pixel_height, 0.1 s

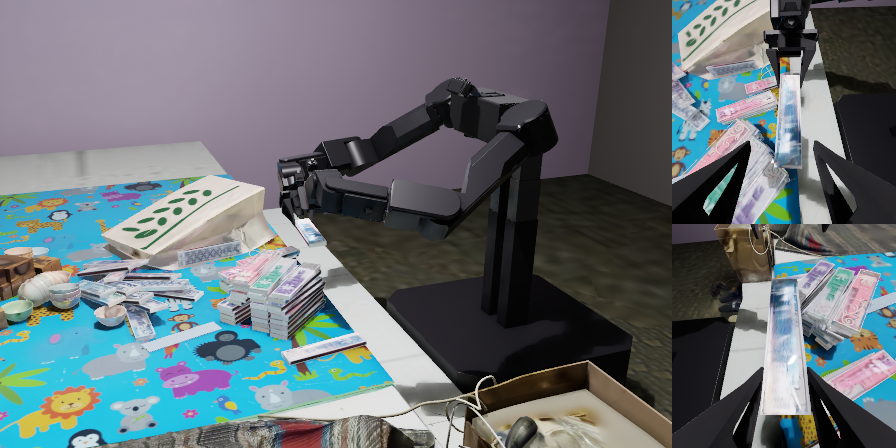R -97 680 1892, 24 60 -76, -96 4 -27, 48. L -65 603 1746, -24 70 68, 95 1 32, 72. Camera 853, 0 34 94, 100 0 0

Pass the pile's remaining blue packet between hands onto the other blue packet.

R299214193499500504487 L310216237499501498499
